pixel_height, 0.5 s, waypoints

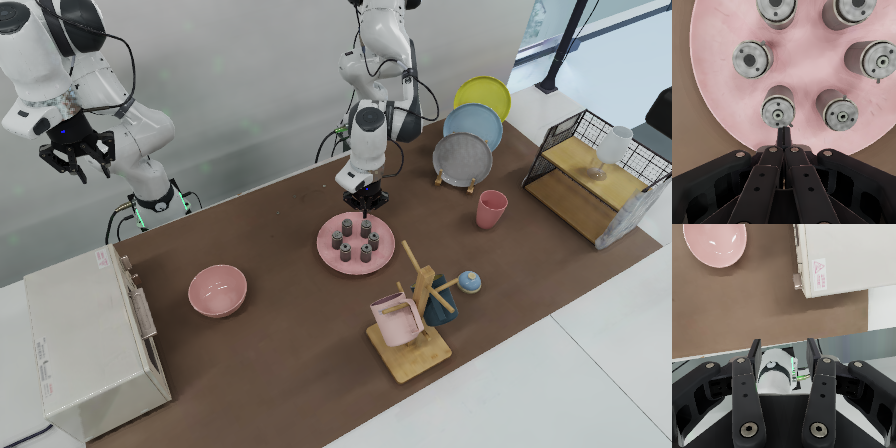R -508 690 691, 0 100 0, -94 0 -34, 44. L 82 1017 860, 1 100 1, -100 1 4, 0. Camera 1100, 0 78 63, 100 0 0

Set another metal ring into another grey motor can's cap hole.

R095175411500500500499 L342185099498500501500
